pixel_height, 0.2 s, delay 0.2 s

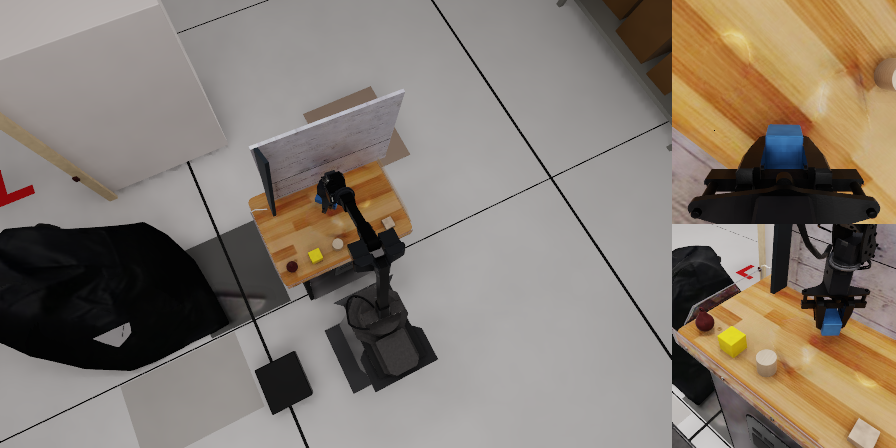R 7 1109 392, 0 100 -1, -37 -1 -93, 30. Camera 1151, 2 96 28, 100 -2 0

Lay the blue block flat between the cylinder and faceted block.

R343212041501526500470
